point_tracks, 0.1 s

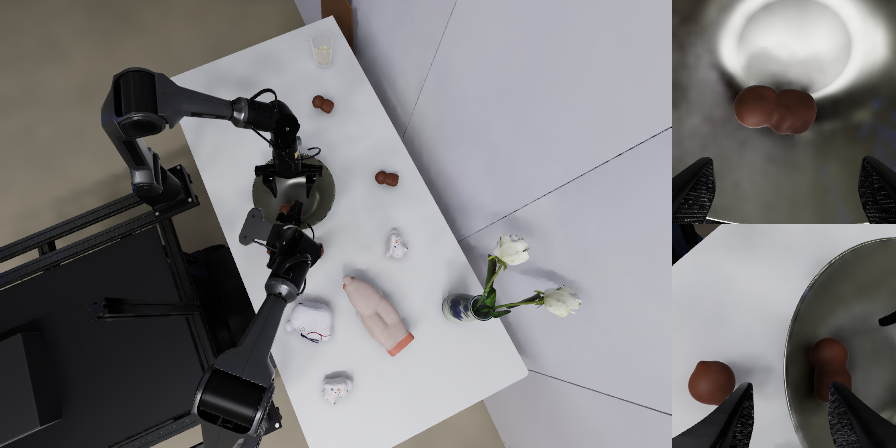R -137 13 838, -33 -15 93, 38 -92 -1, 39. L -113 -82 893, -1 64 77, 100 -1 2, 74. Camera 953, 0 -23 -97
0: (288.9, 238.8, 0.726)
1: (274.1, 240.9, 0.838)
2: (283.4, 218.1, 0.838)
10: (287.4, 154.2, 0.801)
11: (310.3, 191.7, 0.895)
12: (273.0, 191.8, 0.892)

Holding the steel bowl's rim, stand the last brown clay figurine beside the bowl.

0: (290.8, 239.2, 0.732)
1: (274.9, 241.6, 0.843)
2: (284.2, 219.1, 0.844)
10: (288.0, 161.7, 0.809)
11: (309.0, 197.7, 0.905)
12: (272.8, 193.5, 0.907)
